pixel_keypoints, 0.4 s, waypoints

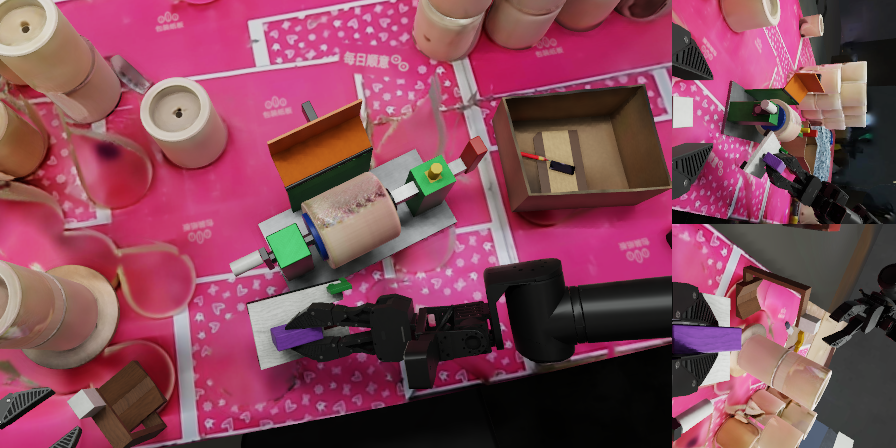R -57 163 819, -95 12 28, -17 -97 -18, 24. L -368 253 740, 72 -53 46, 66 73 -19, 60. Camera 1021, 0 -25 -97

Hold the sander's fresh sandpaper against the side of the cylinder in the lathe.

R588630498508641489505625488 L142869500245816500211746500
